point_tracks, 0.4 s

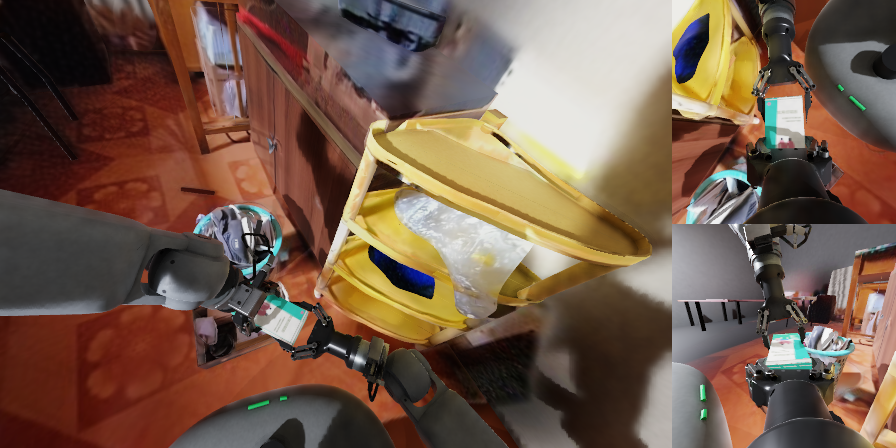R -127 228 585, -92 -29 27, 39 -70 60, 87. L -159 213 589, 14 51 85, -42 81 -41, 74. Camera 909, 18 -58 -79
0: (328.8, 339.9, 0.553)
1: (270.7, 341.2, 0.553)
2: (294.1, 299.5, 0.617)
10: (247.5, 300.6, 0.487)
11: (259.3, 331.9, 0.570)
12: (280.1, 294.4, 0.609)

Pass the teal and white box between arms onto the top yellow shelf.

0: (328.6, 339.9, 0.554)
1: (273.8, 335.4, 0.562)
2: (291.2, 304.4, 0.610)
10: (247.5, 300.4, 0.487)
11: (260.4, 329.3, 0.573)
12: (278.9, 296.0, 0.607)
